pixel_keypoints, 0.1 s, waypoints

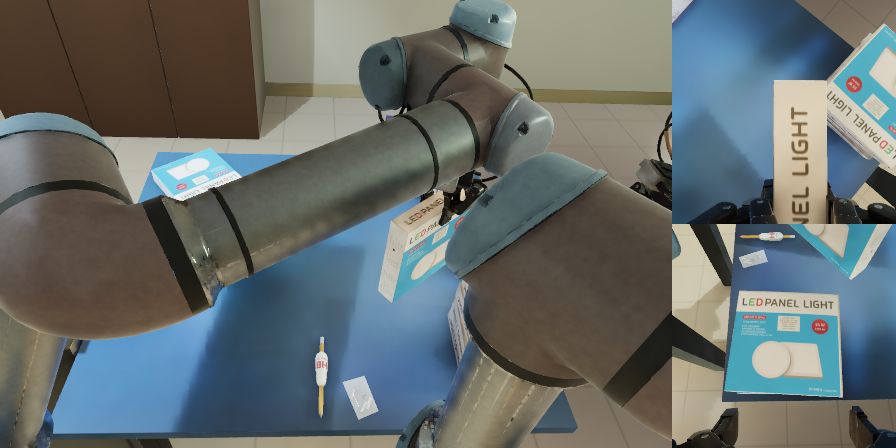R 450 55 769, -34 69 64, -1 -69 73, 87. L 162 -21 777, -5 72 69, 65 55 -53, 37. Camera 837, 4 -72 -69

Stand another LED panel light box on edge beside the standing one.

R837472500793589500764516500 L565390604565486594548460592
